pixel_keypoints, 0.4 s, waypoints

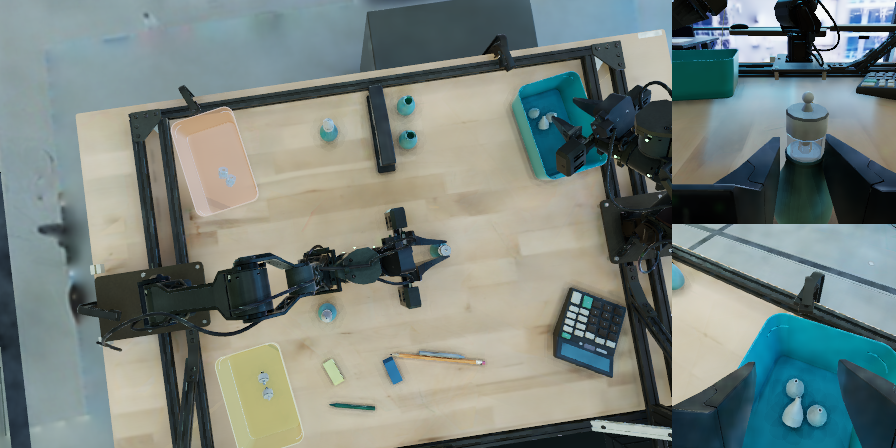R 423 -202 907, -50 -59 63, 78 -63 3, 46. L 198 51 949, 98 -17 12, 17 98 -4, 22. Camera 1009, 0 -6 -100

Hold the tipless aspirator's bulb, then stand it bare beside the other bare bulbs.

R733426530659426519675375521 L542556500604549500602531500
